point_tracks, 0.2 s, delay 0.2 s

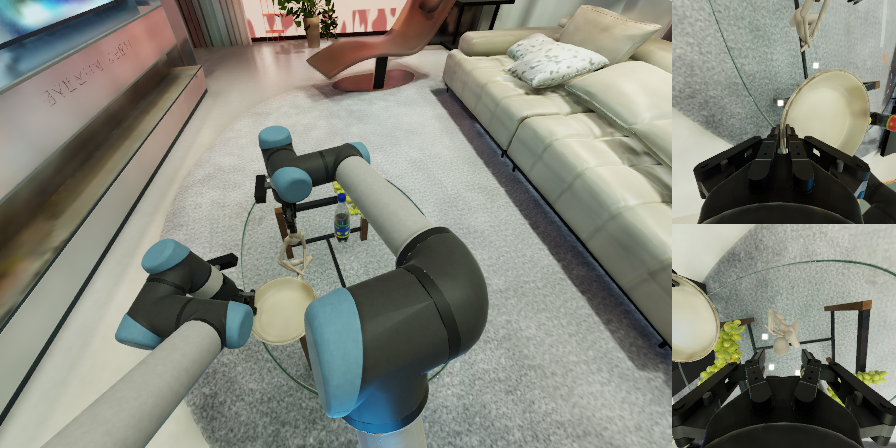R -133 -7 840, 3 67 74, -14 -73 67, 58. L -235 234 734, 36 60 71, 93 -29 -22, 8. Camera 850, -3 -67 -74
0: (286.6, 192.4, 0.751)
1: (293.4, 231.2, 0.814)
2: (292.7, 213.0, 0.866)
10: (219.8, 291.7, 0.649)
11: (253.7, 309.3, 0.731)
12: (244.8, 311.6, 0.737)

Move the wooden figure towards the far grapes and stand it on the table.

0: (287.3, 200.8, 0.767)
1: (294.1, 238.2, 0.830)
2: (292.8, 219.9, 0.882)
10: (219.8, 291.6, 0.649)
11: (252.4, 309.6, 0.732)
12: (246.1, 311.2, 0.736)
